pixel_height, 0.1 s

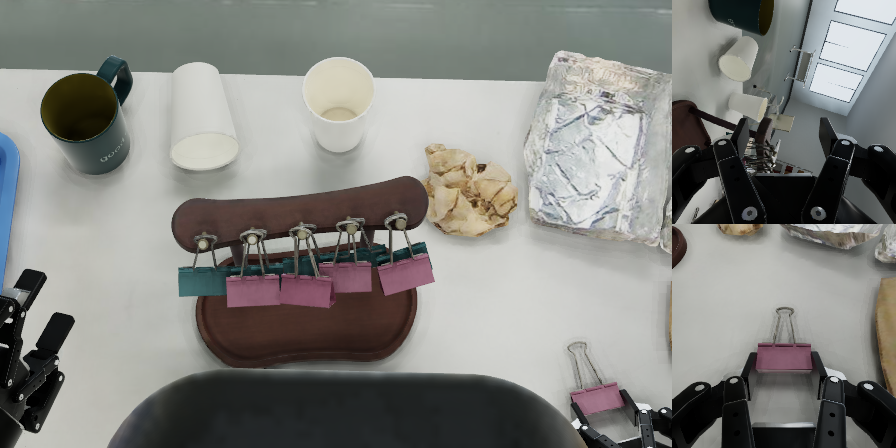R 274 1131 219, -19 64 75, 97 0 25, 50. L -255 937 278, 33 22 92, -15 -95 29, 67. Camera 1149, 0 94 35, 100 0 0

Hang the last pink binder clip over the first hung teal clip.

R603407027500500500458 L048300213500500500501
